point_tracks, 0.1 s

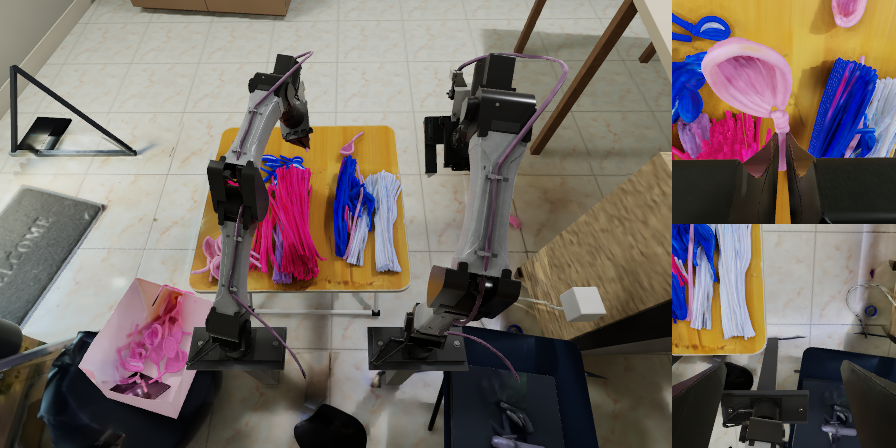R 230 -108 735, 2 1 100, 100 -2 -2, 87. L -81 -219 1010, 24 13 96, 96 -16 -22, 5. Camera 914, -2 -50 -87
0: (473.1, 158.2, 0.615)
1: (425.1, 170.1, 0.737)
2: (479.4, 169.1, 0.734)
10: (290.4, 126.6, 0.895)
11: (310.6, 142.7, 1.007)
12: (302.1, 144.5, 1.013)

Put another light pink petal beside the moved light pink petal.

0: (473.1, 158.2, 0.615)
1: (425.0, 170.0, 0.737)
2: (479.4, 169.0, 0.734)
10: (301.5, 130.2, 0.928)
11: (322.7, 144.4, 1.037)
12: (315.9, 146.2, 1.044)
